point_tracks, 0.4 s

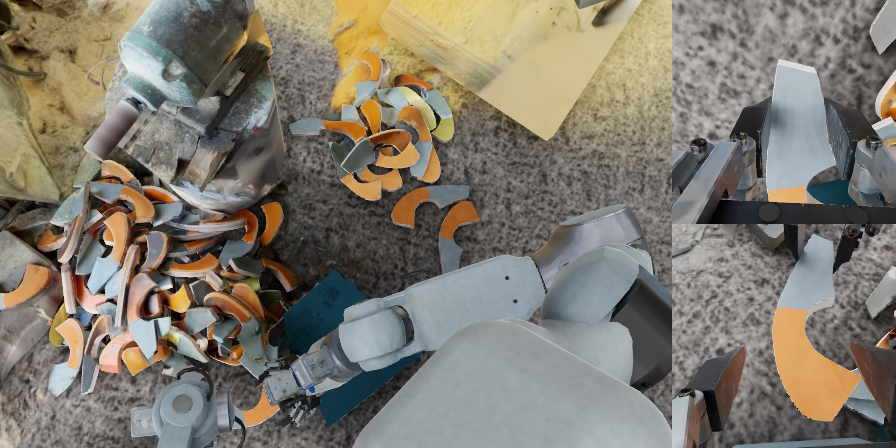R -116 306 1250, -57 50 65, -46 -85 24, 70. L -217 340 1282, -5 28 96, -11 -96 27, 33. Camera 1448, 0 -28 -96
0: (306.2, 378.9, 1.171)
1: (279.5, 428.7, 1.239)
2: (256.2, 380.6, 1.261)
10: (202.8, 417.3, 1.167)
11: (210.2, 403.7, 1.289)
12: (212.2, 434.9, 1.275)

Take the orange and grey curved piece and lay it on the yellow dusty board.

0: (297.7, 384.9, 1.190)
1: (272.7, 434.5, 1.256)
2: (248.8, 388.1, 1.278)
10: (202.6, 417.3, 1.167)
11: (210.8, 413.2, 1.285)
12: (211.5, 425.0, 1.279)
